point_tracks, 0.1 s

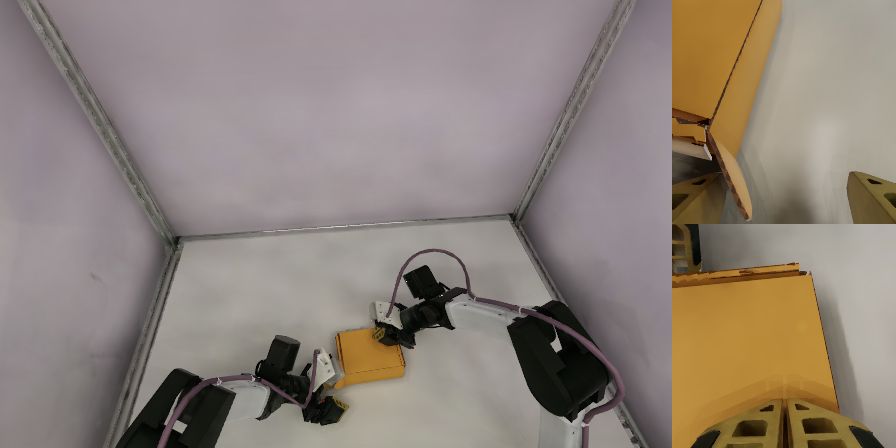R 102 278 870, -72 50 49, -4 -73 68, 0. L 8 395 806, 83 33 44, 28 44 -86, 58. Camera 884, -3 -68 -73
0: (417.1, 318.3, 0.812)
1: (377.5, 339.8, 0.864)
2: (376.5, 332.1, 0.877)
10: (293.2, 389.3, 0.754)
11: (344.6, 410.8, 0.773)
12: (334.9, 381.9, 0.840)

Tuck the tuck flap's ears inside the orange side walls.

0: (417.6, 319.2, 0.811)
1: (378.4, 341.2, 0.863)
2: (377.4, 333.6, 0.877)
10: (293.0, 387.2, 0.753)
11: (344.6, 407.3, 0.775)
12: (334.6, 378.1, 0.840)
